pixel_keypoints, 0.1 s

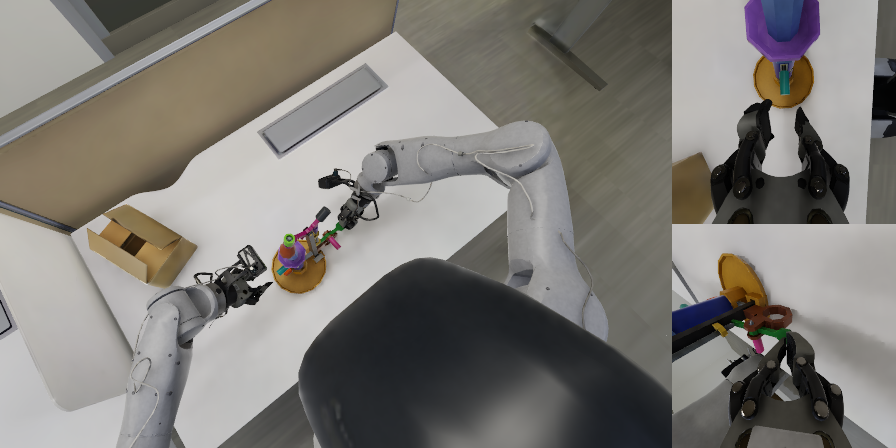R 19 1 979, -43 62 66, 61 -35 71, 0. L -188 143 845, 52 -16 84, 62 75 -24, 29. Camera 1007, 0 -30 -95

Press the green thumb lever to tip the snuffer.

R526458486504499487508496487 L392605500433591501424573499
